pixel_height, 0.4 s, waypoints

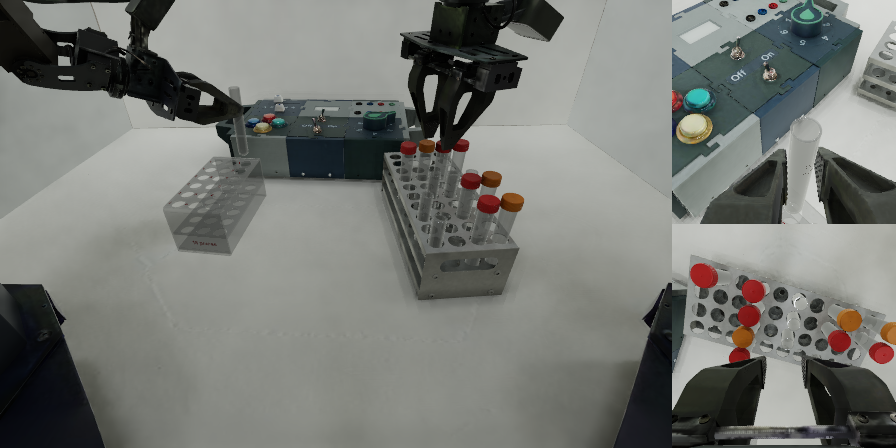R 116 158 386, -2 100 1, 35 2 -94, 29. L -150 154 482, 73 44 53, 59 -1 -80, 14. Camera 313, -1 60 80, 100 2 0

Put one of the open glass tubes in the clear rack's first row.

R442140148497501498501 L230108161501500500486
